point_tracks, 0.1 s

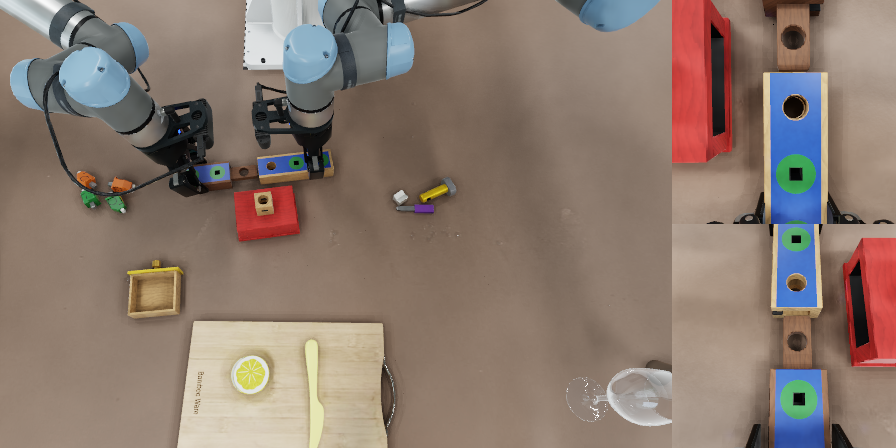R -264 -95 884, 22 35 91, 16 91 -39, 63. L -48 -121 907, -3 39 92, -15 -91 38, 49. Camera 803, 4 -39 -92
0: (167.5, 144.9, 0.774)
1: (200.9, 158.0, 0.900)
2: (202.6, 194.5, 0.868)
10: (311.4, 129.1, 0.796)
11: (310.2, 149.5, 0.920)
12: (314.7, 178.9, 0.893)

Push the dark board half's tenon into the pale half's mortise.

0: (160.6, 147.0, 0.775)
1: (199.0, 158.7, 0.899)
2: (200.7, 195.0, 0.867)
10: (311.4, 129.1, 0.796)
11: (311.5, 157.9, 0.912)
12: (313.4, 170.1, 0.901)
